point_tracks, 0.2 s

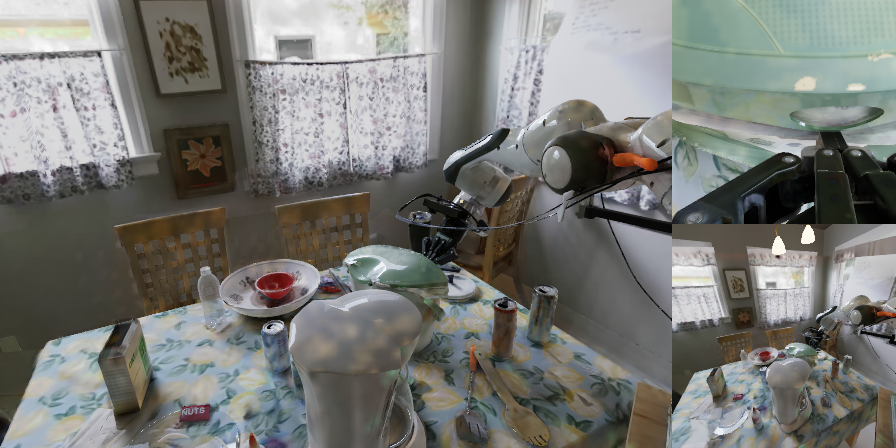R 253 128 1079, -57 82 -4, -48 -29 83, 0. Camera 701, -6 -93 -37
0: (448.8, 234.2, 1.085)
1: (427.7, 270.4, 1.071)
2: (422.8, 267.6, 1.088)

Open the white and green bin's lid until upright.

0: (449.5, 221.7, 1.066)
1: (428.8, 258.9, 1.054)
2: (423.9, 256.3, 1.070)
